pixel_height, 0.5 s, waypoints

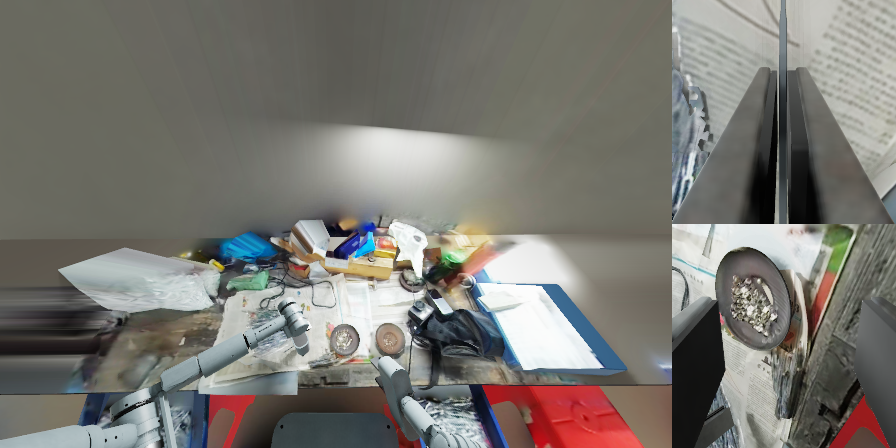R 133 822 176, -22 79 58, 27 61 -74, 49. L -139 928 290, -1 100 0, 54 0 -84, 3. Base. Camera 971, 0 71 70, 100 0 0

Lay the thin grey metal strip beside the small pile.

R378370149500500500501 L322354038499556500497 B500500500
